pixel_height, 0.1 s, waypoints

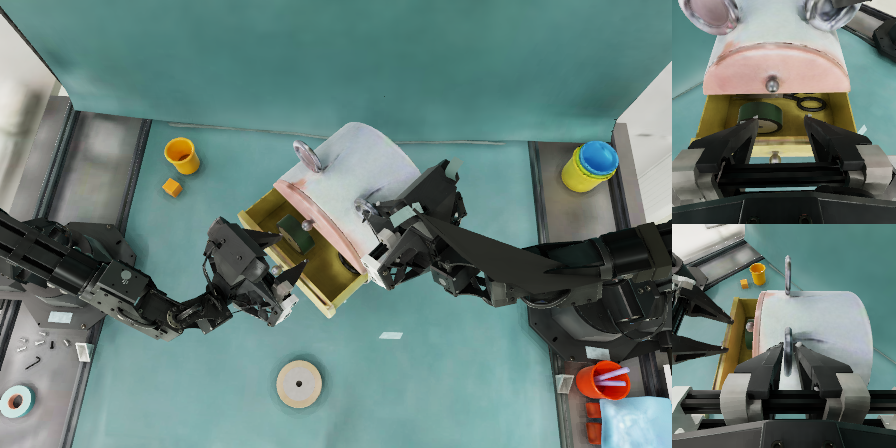R 53 600 250, -59 54 60, 72 0 70, 9. L -78 675 219, 60 53 60, 70 1 -71, 52. Camera 873, 0 93 37, 100 0 0

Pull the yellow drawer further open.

R376218265500501498491 L270262203500500497501
